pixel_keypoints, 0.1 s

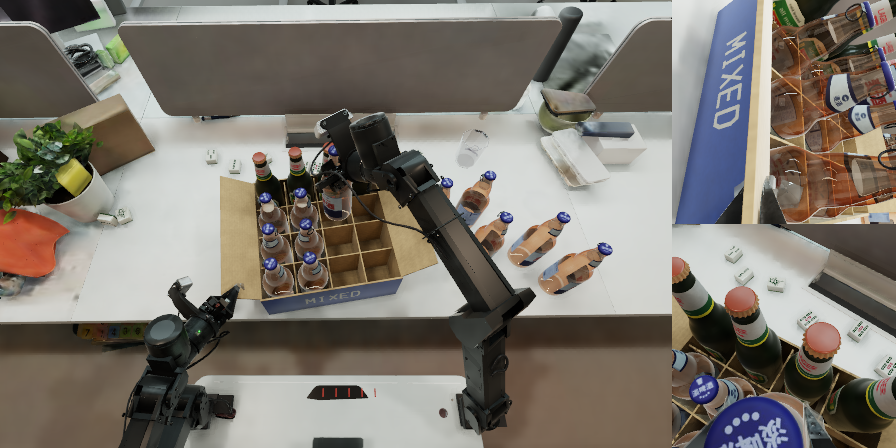R -3 -128 743, -48 -21 85, 78 -55 30, 40. L -222 148 767, 40 -55 73, 56 -48 -67, 4. Camera 896, 0 -48 -87

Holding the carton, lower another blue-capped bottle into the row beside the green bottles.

R529424511495417516501411499 L362664500401598503399602497
